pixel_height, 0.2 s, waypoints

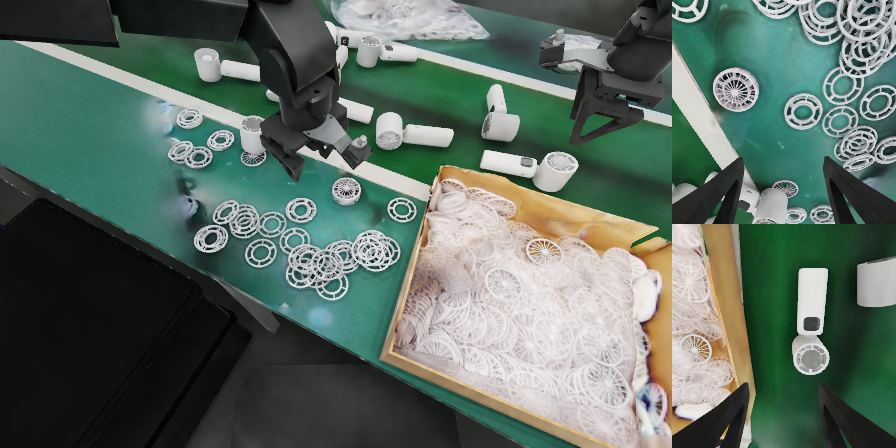R 361 308 348, 1 100 0, 39 0 92, 54. L -42 355 315, -1 100 1, -68 0 -73, 62. Base. Camera 467, 0 86 50, 100 0 0

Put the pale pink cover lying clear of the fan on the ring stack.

R579125159499499500501 L310162116500500500502 B500500500
